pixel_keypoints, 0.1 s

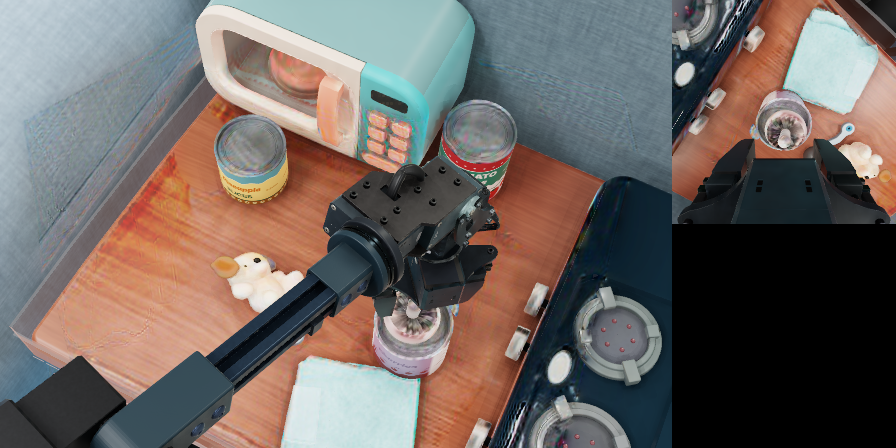R 65 51 758, -2 45 89, -98 17 -10, 49. Camera 826, 0 -43 -90

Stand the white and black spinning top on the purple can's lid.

R600468448631571456534597456
